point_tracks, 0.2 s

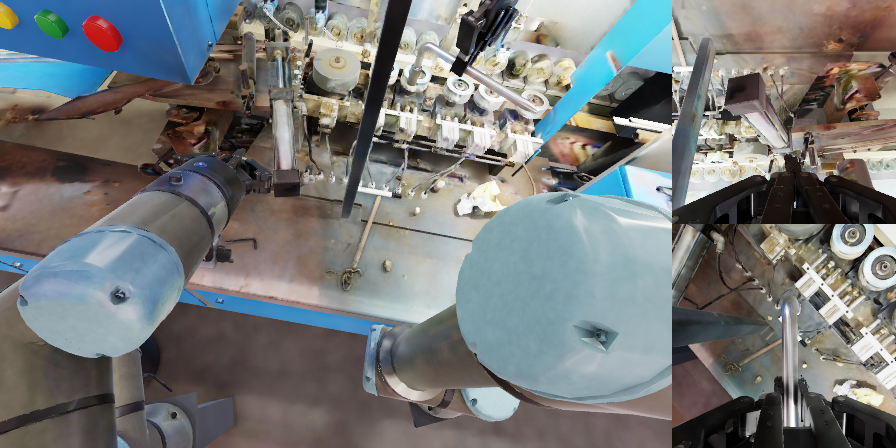R 219 -273 517, -20 51 83, 75 -47 47, 15. L -147 -100 455, 0 -48 88, -98 -17 -10, 0. Camera 768, 10 -45 -89
0: (511.3, -17.4, 0.417)
1: (457.5, 67.3, 0.509)
2: (468.5, 62.9, 0.525)
10: (210.4, 187.9, 0.350)
11: (232.6, 156.6, 0.454)
12: (245.9, 159.2, 0.456)

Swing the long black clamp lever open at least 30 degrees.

0: (477.6, -46.0, 0.445)
1: (438.4, 40.7, 0.538)
2: (442.1, 37.1, 0.549)
10: (219.5, 165.2, 0.388)
11: (237.8, 138.5, 0.490)
12: (250.2, 140.0, 0.491)
